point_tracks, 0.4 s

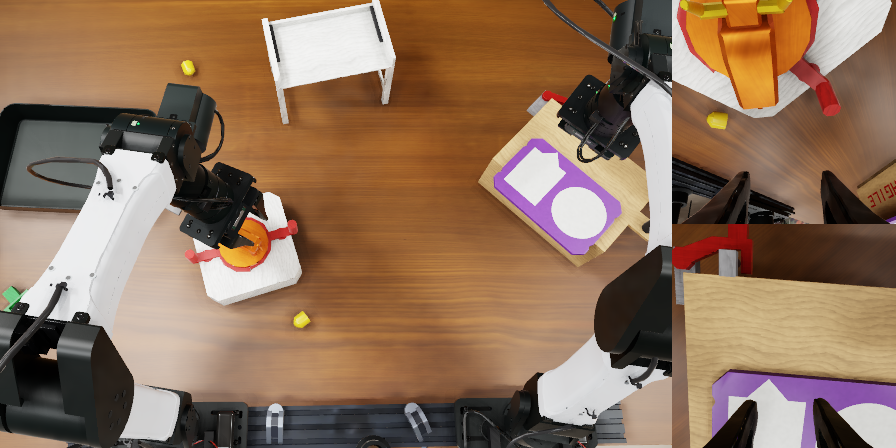R 350 -125 801, 13 13 98, 76 62 -18, 30. L -115 5 789, 41 35 84, 47 -87 14, 37. Camera 903, 0 -30 -95
0: (614.9, 107.0, 0.683)
1: (570.1, 124.9, 0.806)
2: (600.1, 145.8, 0.796)
10: (199.9, 193.4, 0.688)
11: (262.7, 210.0, 0.793)
12: (242.7, 245.8, 0.785)

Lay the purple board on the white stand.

0: (585.5, 92.6, 0.670)
1: (543.1, 103.2, 0.792)
2: (574.9, 121.1, 0.787)
10: (237.3, 211.7, 0.675)
11: (302.1, 209.8, 0.775)
12: (285.0, 246.9, 0.779)
